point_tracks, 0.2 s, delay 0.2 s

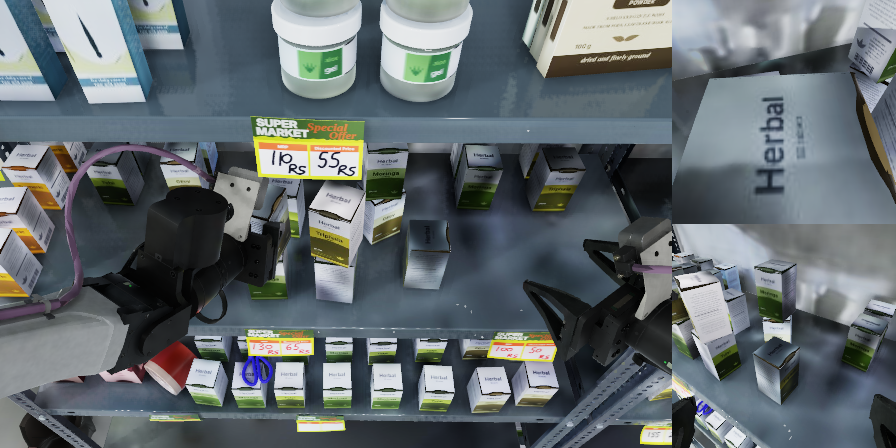R 245 49 542, -55 -48 68, 83 -43 36, 90. L -102 1 665, 30 -37 88, 94 25 -22, 54. Camera 672, 0 -63 -77
0: (679.0, 342.2, 0.460)
1: (530.2, 294.8, 0.523)
2: (598.7, 246.9, 0.562)
10: (210.5, 264.8, 0.559)
11: (284.3, 231.9, 0.657)
12: (232.7, 217.6, 0.673)

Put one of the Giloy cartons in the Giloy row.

0: (679.3, 342.0, 0.460)
1: (530.4, 294.5, 0.523)
2: (599.0, 246.7, 0.562)
10: (203.7, 243.1, 0.533)
11: (276.7, 206.5, 0.630)
12: (229.9, 194.5, 0.643)
